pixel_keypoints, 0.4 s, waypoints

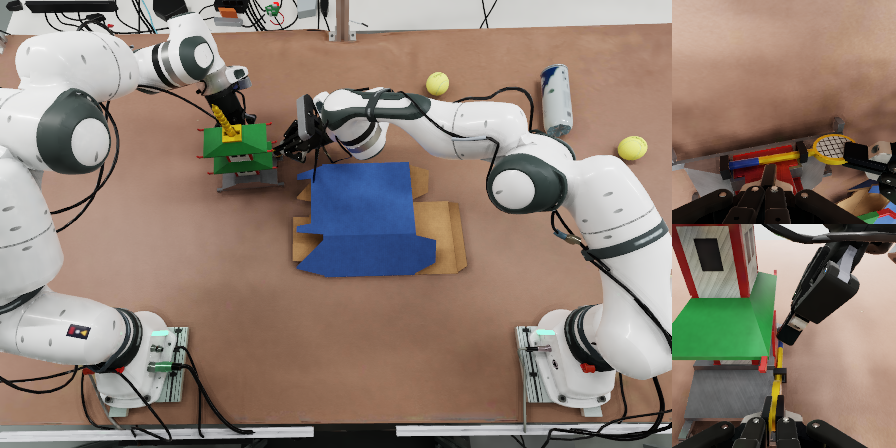R -164 -208 1137, -84 26 47, -10 -93 35, 7. L -254 -217 1126, 28 74 61, 96 -18 -22, 0. Camera 1039, -1 -35 -94

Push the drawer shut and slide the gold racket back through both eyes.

R474368504440395505440387502 L392327500
